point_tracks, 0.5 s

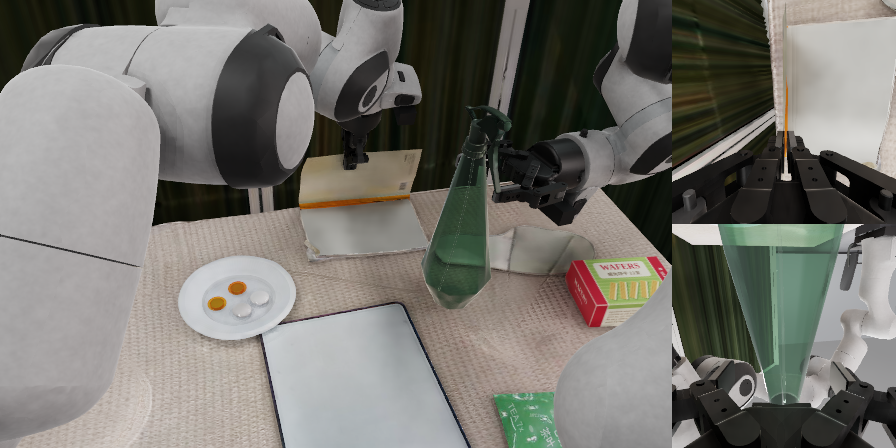R 197 -64 883, -92 16 -37, 39 56 -73, 85. L 24 -109 1087, -8 55 83, 15 83 -53, 3. Camera 726, 0 -78 -62
0: (548.0, 166.6, 0.927)
1: (458.6, 159.2, 0.921)
2: (501.0, 197.5, 0.845)
10: (357.7, 110.2, 0.987)
11: (351.3, 164.8, 1.081)
12: (349.1, 154.2, 1.093)

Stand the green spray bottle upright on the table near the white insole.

0: (585.9, 165.0, 0.947)
1: (498.3, 157.9, 0.943)
2: (542.8, 194.9, 0.865)
10: (378.2, 80.9, 0.965)
11: (359.3, 141.1, 1.052)
12: (356.7, 132.2, 1.063)
